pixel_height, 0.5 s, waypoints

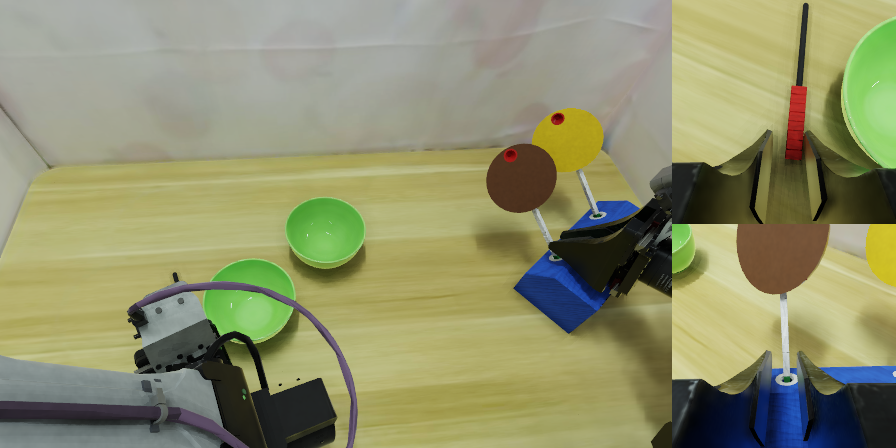R 319 450 314, -65 21 73, 75 4 65, 21. L -147 525 174, -44 48 76, 87 1 50, 27. Camera 544, 4 81 59, 100 -5 0

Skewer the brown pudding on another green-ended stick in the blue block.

R581233133504499499501 L165352082500500498501
